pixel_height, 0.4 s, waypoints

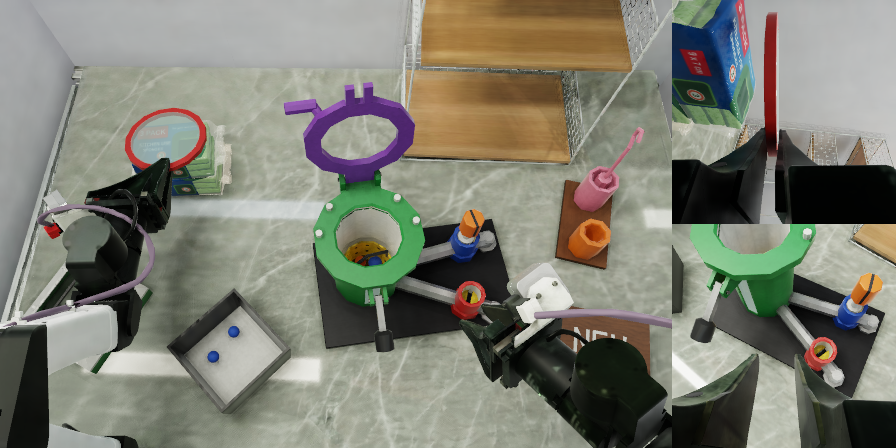R 154 668 190, -54 34 77, 82 0 57, 29. L -282 713 433, -3 13 99, -3 -99 12, 8. Camera 869, -3 90 43, 100 3 0

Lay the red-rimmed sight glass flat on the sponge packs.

R479317201500500500501 L158162154506500503492
